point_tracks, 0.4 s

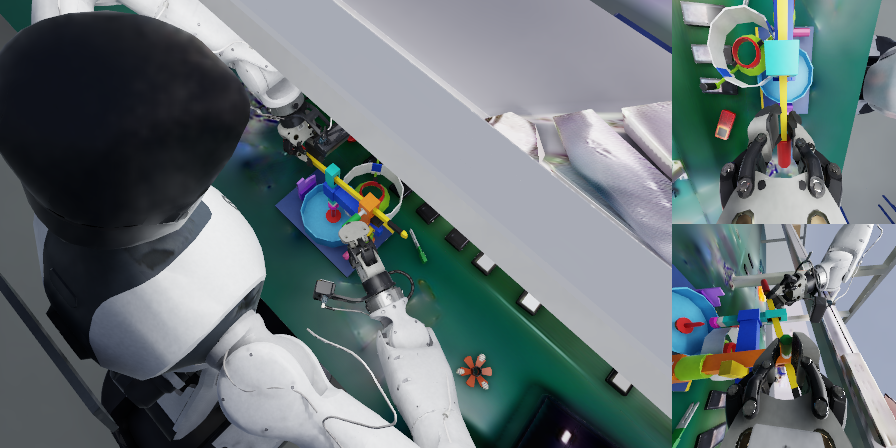R 26 8 920, -44 -87 23, 9 -30 -95, 16. L -53 -144 1006, 30 61 73, -72 65 -25, 8. Camera 1131, 0 -35 -94
0: (376.1, 280.7, 0.892)
1: (347.6, 230.4, 0.937)
2: (349.7, 225.3, 0.903)
10: (292.1, 116.6, 0.918)
11: (307.5, 162.9, 1.003)
12: (316.7, 155.2, 1.010)

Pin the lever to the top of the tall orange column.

0: (380.3, 276.8, 0.896)
1: (352.2, 225.7, 0.933)
2: (353.4, 222.9, 0.913)
10: (292.0, 116.7, 0.918)
11: (308.8, 161.9, 1.004)
12: (315.4, 156.3, 1.009)
